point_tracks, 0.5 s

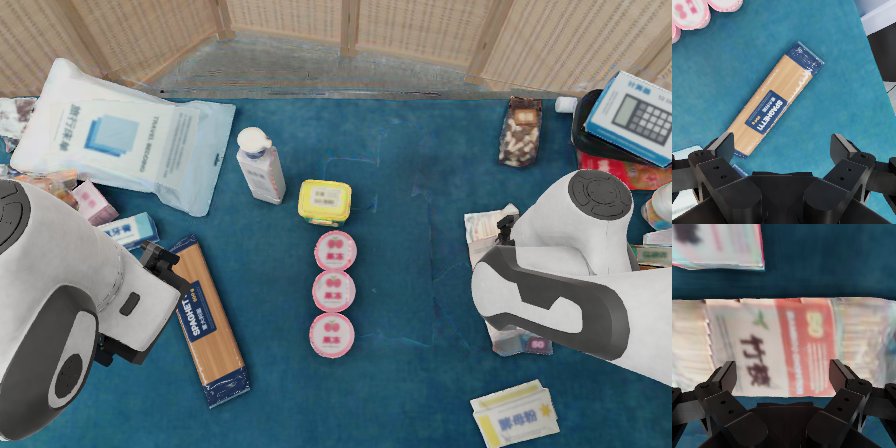R 292 80 866, 0 35 94, 12 93 -35, 85. L -237 112 639, 0 35 94, -47 83 -31, 85. Camera 873, 1 -36 -93
0: (531.6, 249.7, 0.753)
1: (499.0, 241.9, 0.884)
2: (513.5, 300.7, 0.847)
10: (109.2, 291.0, 0.527)
11: (124.8, 349.5, 0.623)
12: (172.8, 276.5, 0.655)

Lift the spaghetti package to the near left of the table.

0: (565.6, 262.7, 0.650)
1: (521.2, 253.0, 0.781)
2: (540.4, 320.1, 0.743)
10: (165.5, 287.9, 0.679)
11: (157.3, 320.5, 0.783)
12: (220.5, 291.7, 0.800)
